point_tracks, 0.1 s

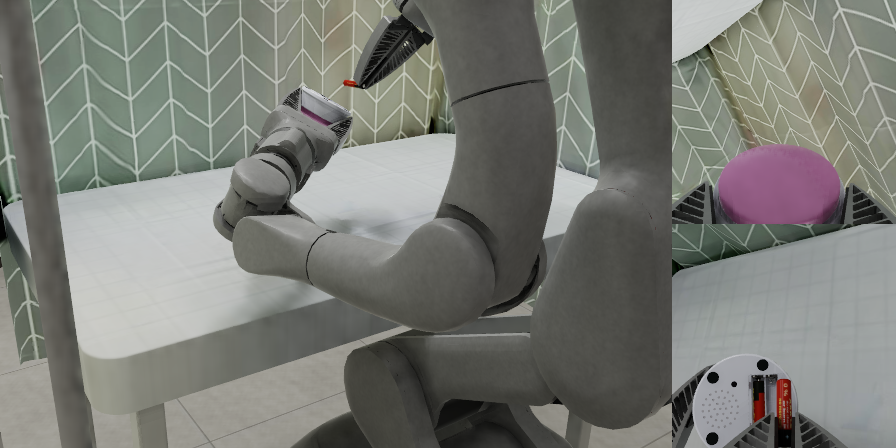R 45 -229 1136, -62 69 38, 67 22 71, 8. L -22 -177 1130, 23 -46 85, -87 -49 -3, 80. Camera 427, 1 -93 -36
0: (415.5, 16.4, 1.091)
1: (359.0, 74.2, 1.126)
2: (370.7, 80.7, 1.146)
10: (300.5, 138.1, 1.027)
11: (293.7, 94.2, 1.128)
12: (349.6, 126.0, 1.131)

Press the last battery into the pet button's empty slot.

0: (412.3, 20.1, 1.088)
1: (357.4, 79.0, 1.124)
2: (365.5, 83.5, 1.139)
10: (300.3, 138.2, 1.027)
11: (304.7, 100.7, 1.129)
12: (338.4, 119.8, 1.131)
